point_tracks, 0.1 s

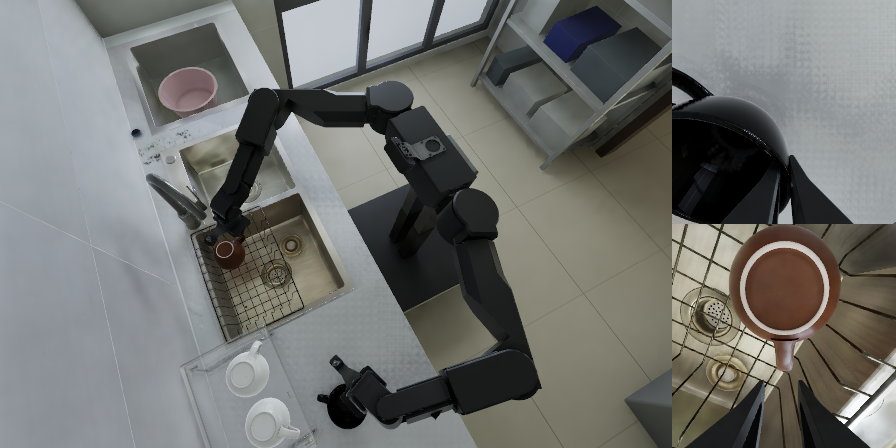R -330 27 1109, -5 46 89, -81 -54 24, 26. L 63 442 878, -5 44 90, 69 -63 35, 7. Base. Camera 1221, 0 -39 -92
0: (229.1, 214.7, 1.003)
1: (242.7, 235.8, 1.104)
2: (232.6, 228.3, 1.114)
10: (365.4, 391.3, 0.770)
11: (363.0, 386.6, 0.883)
12: (356.2, 394.8, 0.873)
base: (0.000, 0.000, 0.000)

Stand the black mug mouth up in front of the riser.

0: (230.6, 216.6, 1.015)
1: (244.3, 237.2, 1.117)
2: (234.1, 229.6, 1.128)
10: (365.4, 391.2, 0.775)
11: (362.1, 387.5, 0.886)
12: (357.1, 393.6, 0.879)
